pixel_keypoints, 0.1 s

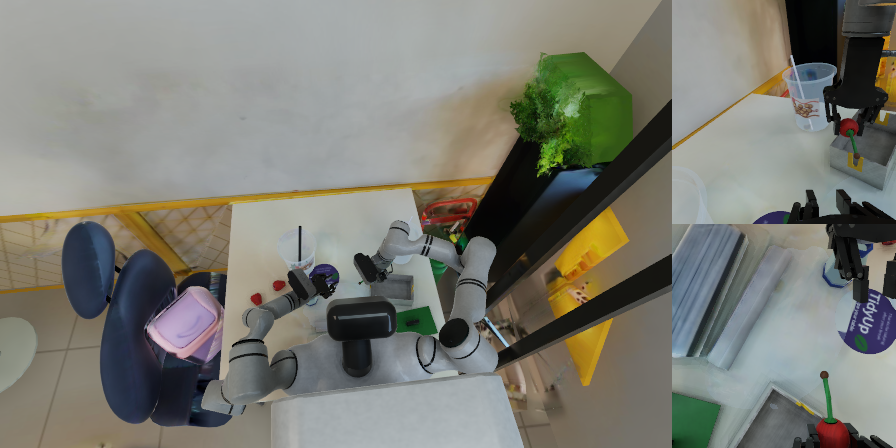R 133 178 1252, -11 45 88, -49 -80 35, 31. L -16 196 1223, 64 -21 74, 59 75 -29, 26. Camera 1277, -2 -52 -85

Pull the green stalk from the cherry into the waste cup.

R528553511521576512518569503 L471603500498591501492579499
